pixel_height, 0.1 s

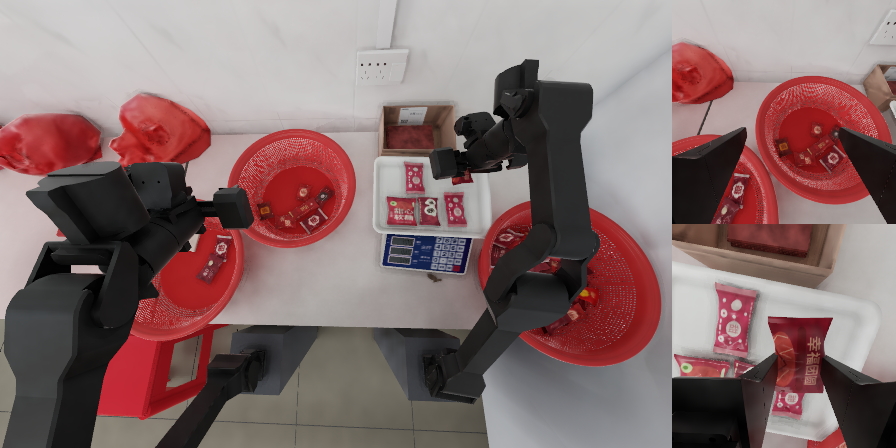R 273 501 275, -1 99 15, 99 -1 13, 34. L -240 364 172, 0 64 77, 100 -1 1, 86. Camera 660, -5 96 28, 100 5 0

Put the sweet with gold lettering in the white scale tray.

R457172146497506500493 L212191297
